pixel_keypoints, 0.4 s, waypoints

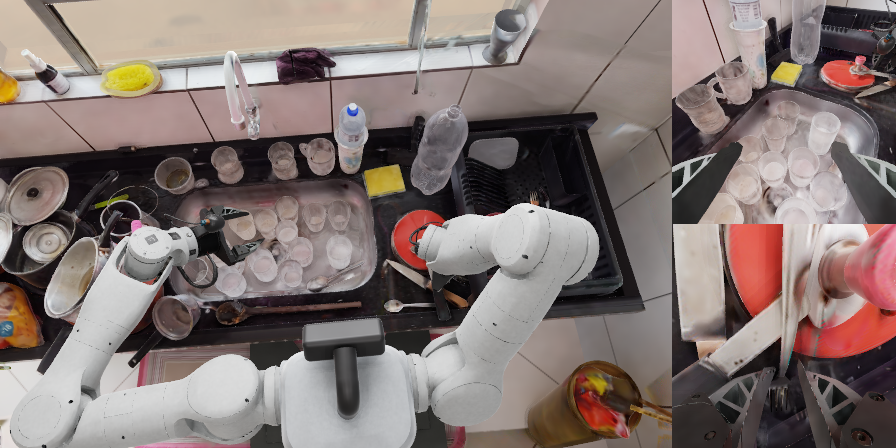R 295 118 1188, 25 26 93, 42 -90 14, 27. L -199 6 1068, 70 -22 68, 54 78 -30, 82. Camera 1182, -1 -35 -94

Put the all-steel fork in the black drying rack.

R608555506608573507611562504 L372522500427527501408481499
